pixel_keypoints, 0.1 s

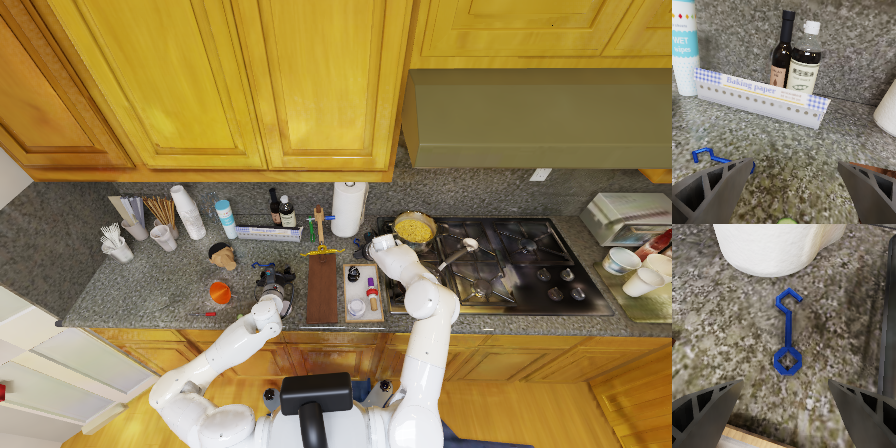R 129 128 1315, -16 13 98, 96 -21 19, 60. L -230 174 1165, -4 -43 90, 98 -18 -5, 58. Camera 1111, -1 -68 -74

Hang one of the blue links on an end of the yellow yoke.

R536540500520545500536539500 L446586540454559545433571531
